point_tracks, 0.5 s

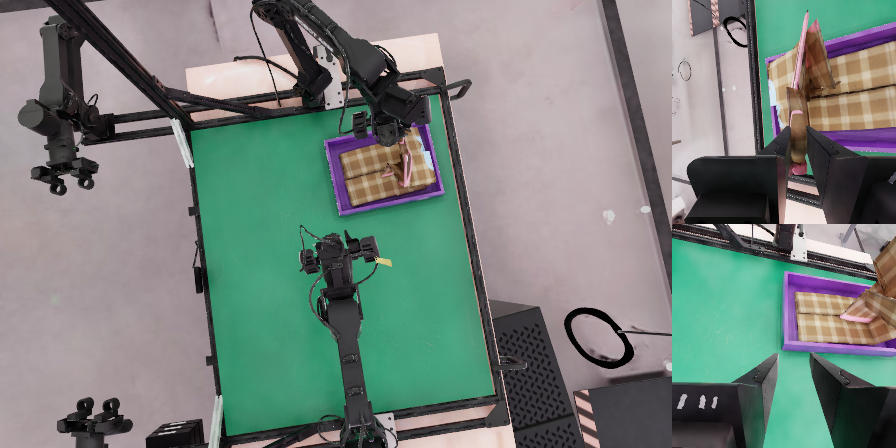R 9 29 1057, 0 -64 77, 96 -21 -17, 28. L 151 -217 1045, 40 33 86, -92 14 38, 12. Camera 1214, -1 -12 -99
0: (340.0, 271.9, 0.964)
1: (330.2, 238.1, 1.061)
2: (349.2, 234.0, 1.053)
10: (383.9, 104.7, 0.942)
11: (392.9, 134.3, 1.051)
12: (406.0, 131.4, 1.039)

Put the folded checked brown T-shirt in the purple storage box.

0: (339.2, 274.4, 0.960)
1: (329.5, 240.5, 1.058)
2: (348.6, 236.4, 1.049)
10: (370.0, 109.6, 0.958)
11: (383.7, 137.3, 1.063)
12: (391.6, 135.4, 1.056)
